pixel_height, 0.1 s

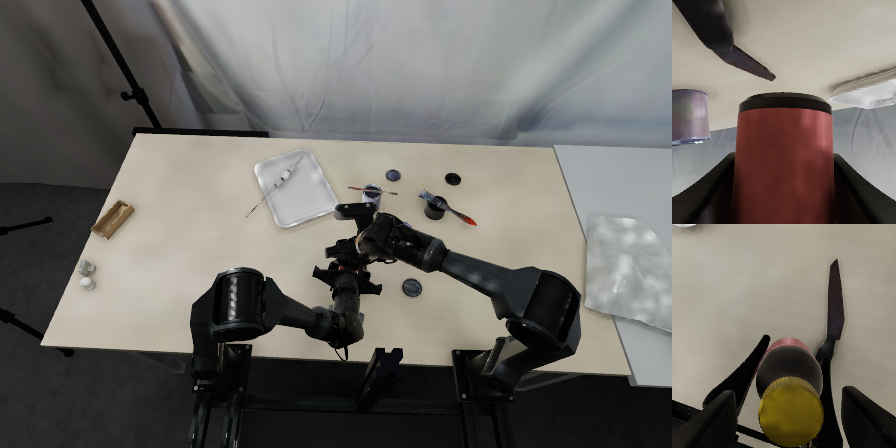R 46 746 368, -18 94 29, 98 14 16, 57. L 34 831 383, 12 51 85, -96 -16 23, 49. Camera 931, 0 86 52, 100 0 0

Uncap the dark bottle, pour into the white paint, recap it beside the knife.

R356254185501500501458 L350264101500500500457
